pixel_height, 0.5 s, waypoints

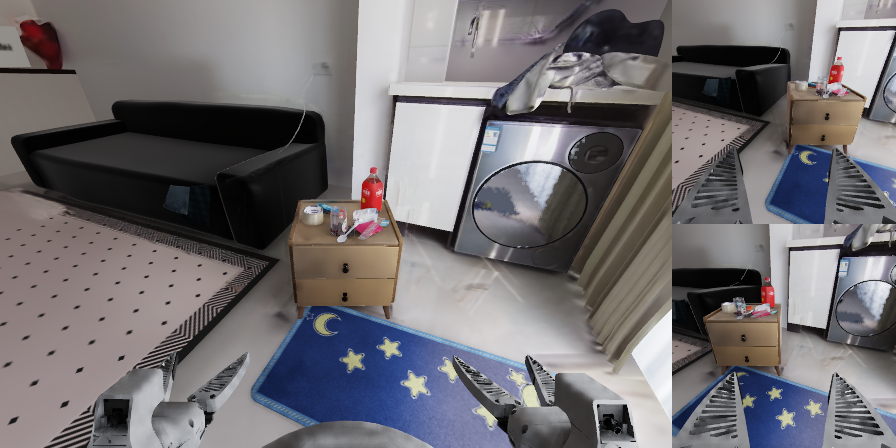R 278 452 294, 0 38 93, 100 0 1, 119. L -226 453 302, 1 36 93, 100 -1 -1, 119. Base. Camera 879, 0 50 87, 100 0 0

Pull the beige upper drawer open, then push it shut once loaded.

R493363427500500500500 L210359426 B525500500
